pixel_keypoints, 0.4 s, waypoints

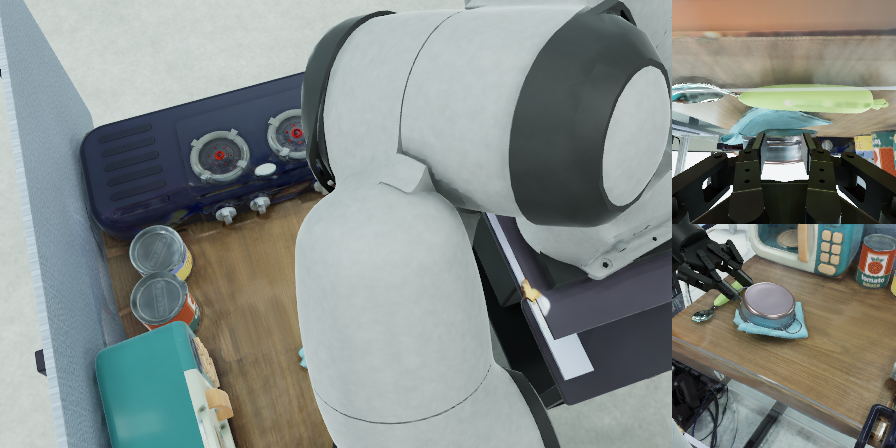R 40 214 784, -22 -60 77, -96 25 -8, 32. Camera 847, 0 -41 -91

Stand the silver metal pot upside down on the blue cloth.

R567889509543777511527785513
